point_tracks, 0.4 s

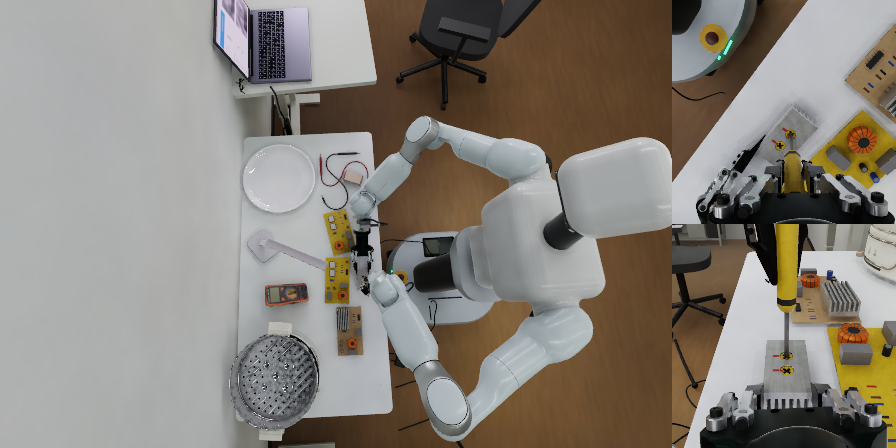R 109 203 1430, 3 96 28, -100 3 -1, 44. L 114 219 1323, -15 7 99, -75 65 -16, 17. Camera 1452, 0 -23 -97
0: (362.2, 245.8, 1.396)
1: (370.2, 272.8, 1.430)
2: (354.7, 273.3, 1.430)
10: (374.0, 284.6, 1.204)
11: (362.2, 284.5, 1.320)
12: (369.3, 278.0, 1.325)

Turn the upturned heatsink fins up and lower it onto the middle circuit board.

0: (362.2, 245.8, 1.396)
1: (364.8, 273.0, 1.430)
2: (360.0, 273.1, 1.430)
10: (369.8, 287.2, 1.202)
11: (362.2, 282.5, 1.321)
12: (367.8, 281.2, 1.323)
